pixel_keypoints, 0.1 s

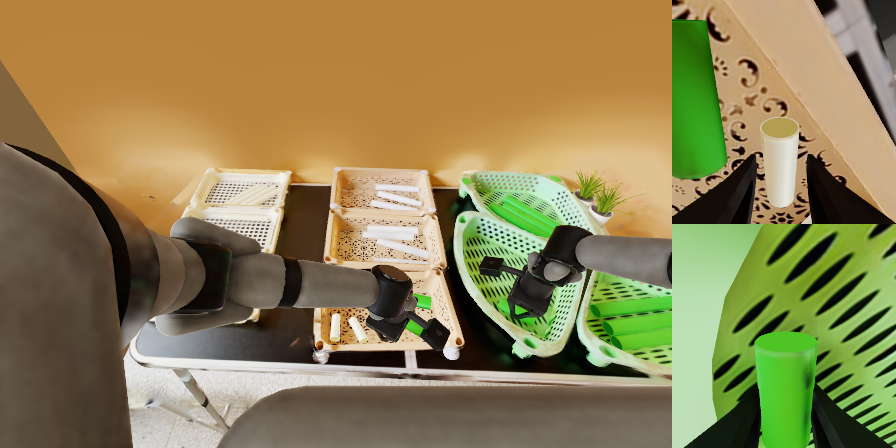R 403 191 736, 0 70 71, 59 -57 56, 29. L 109 227 703, 0 69 73, -56 60 -57, 31. Base. Camera 677, 0 -70 -72

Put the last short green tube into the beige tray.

R703581500676638503682617498 L558616500544676496558645502
